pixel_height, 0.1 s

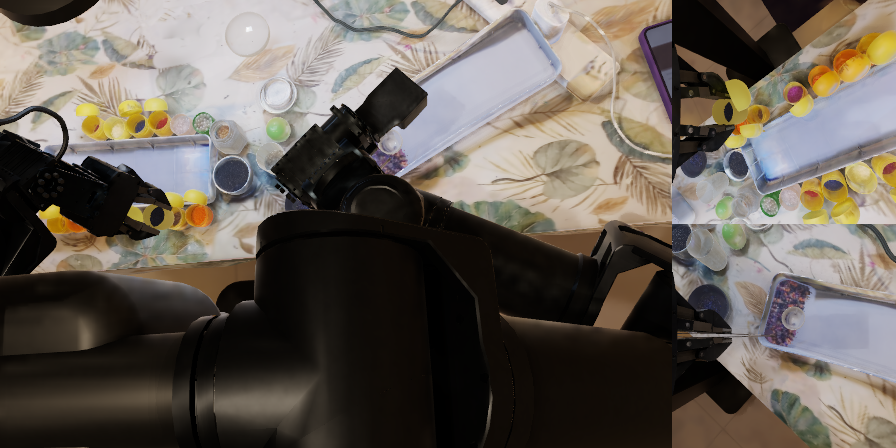R -113 739 146, 0 100 0, 71 0 -70, 6. L -382 707 119, 18 98 -9, 45 0 89, 31. Camera 811, -18 97 14, 98 18 0

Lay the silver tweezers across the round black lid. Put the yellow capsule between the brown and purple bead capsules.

R340193071501499500494 L147217104499480499489
